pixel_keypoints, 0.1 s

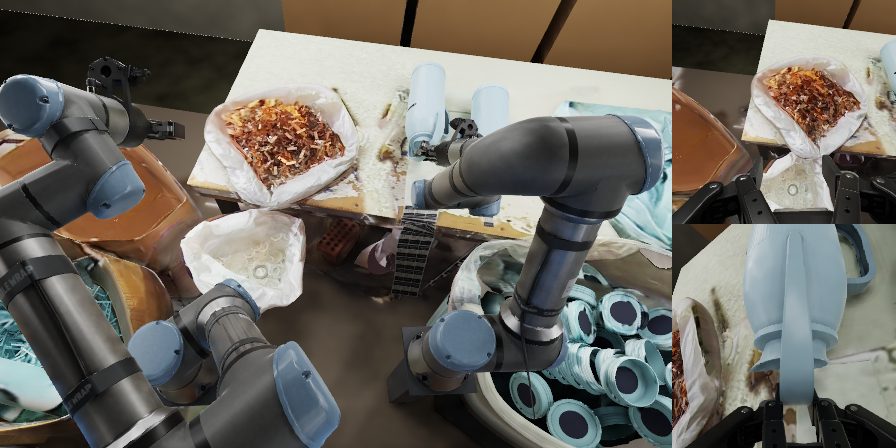R 266 -212 1191, -38 -13 91, 83 38 40, 26. L -347 -182 783, 11 -11 99, 99 4 -11, 63. Camera 998, 0 -49 -87

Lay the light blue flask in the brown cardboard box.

R613381467585383475590387466 L333365535388368519350362530
